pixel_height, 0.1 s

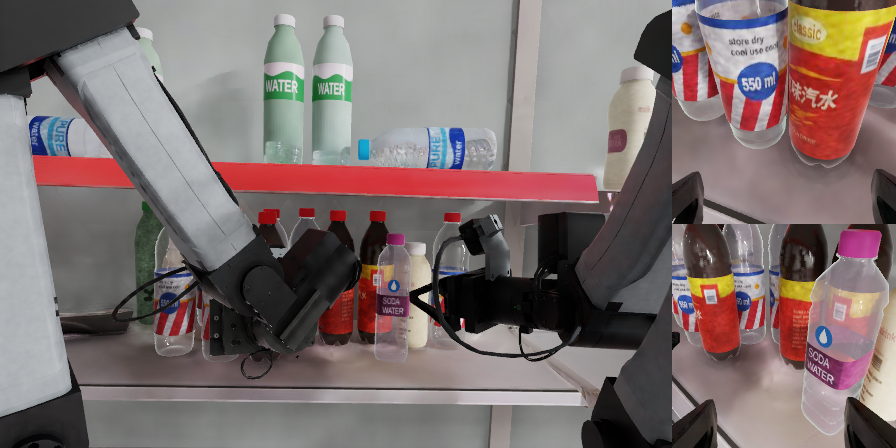R 138 149 547, -68 13 72, 73 1 68, 65. L -109 200 552, -35 32 88, 93 3 36, 83. Camera 297, 0 10 99, 100 -2 0

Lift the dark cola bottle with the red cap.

R433297142499499499499 L269319097514490500497
